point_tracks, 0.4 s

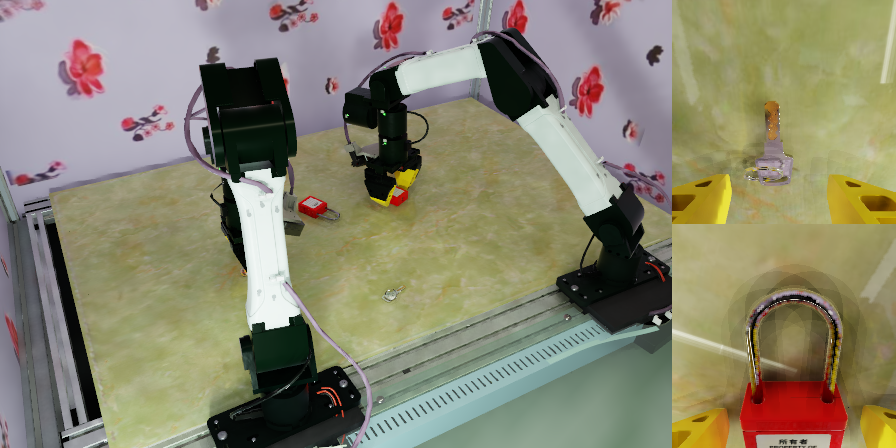R 120 -63 1260, 7 84 54, 61 -46 64, 65. L -152 64 1058, 1 84 54, 42 49 -76, 47. Camera 693, 0 -81 -58
0: (393.0, 140.5, 1.196)
1: (382.4, 202.6, 1.233)
2: (405.2, 185.1, 1.287)
10: (241.7, 201.5, 0.993)
11: (254.6, 271.5, 1.032)
12: (242.6, 250.8, 1.084)

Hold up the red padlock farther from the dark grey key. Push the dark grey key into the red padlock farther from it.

0: (392.7, 138.5, 1.193)
1: (378.8, 199.5, 1.235)
2: (402.0, 182.5, 1.288)
10: (242.4, 208.8, 1.001)
11: (255.4, 276.7, 1.046)
12: (242.3, 255.1, 1.095)
